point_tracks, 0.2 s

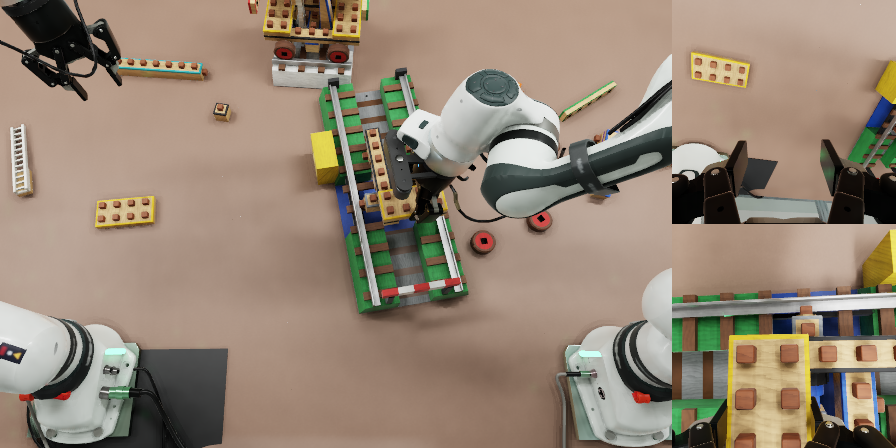R 151 -42 991, -19 42 89, -15 -91 40, 64. L -397 -231 834, 24 55 80, 93 -38 -1, 61. Camera 1035, -1 -35 -94
0: (433.2, 172.2, 0.885)
1: (415.8, 221.8, 0.974)
2: (407.0, 184.4, 1.008)
10: (51.0, 25.1, 0.738)
11: (122.7, 78.1, 0.833)
12: (78.6, 96.3, 0.834)

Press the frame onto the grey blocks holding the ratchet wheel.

0: (423.8, 164.7, 0.881)
1: (402.1, 203.9, 0.980)
2: (397.7, 184.1, 0.996)
10: (51.0, 25.1, 0.738)
11: (122.8, 78.0, 0.833)
12: (78.5, 96.3, 0.834)
